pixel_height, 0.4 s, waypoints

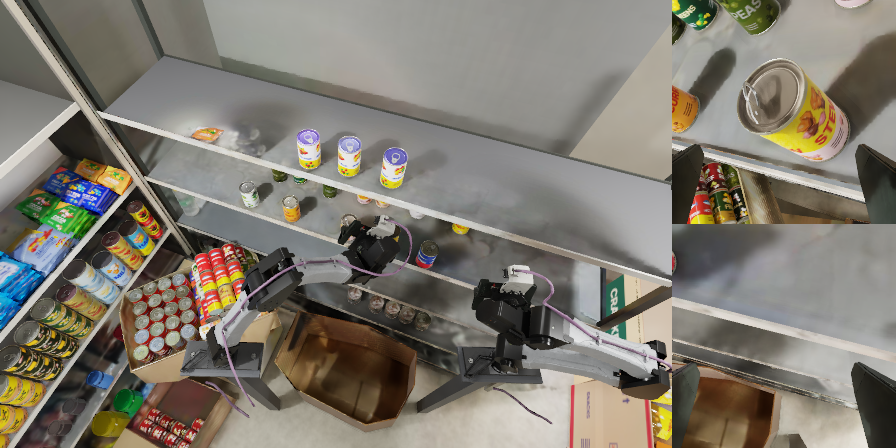R 435 952 389, 9 43 90, 99 0 -11, 87. L 63 993 608, -9 24 97, 85 52 -4, 87. Camera 1100, 0 84 54, 100 0 0

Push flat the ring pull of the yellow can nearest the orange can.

R493291149500500500500 L355231104500497500501
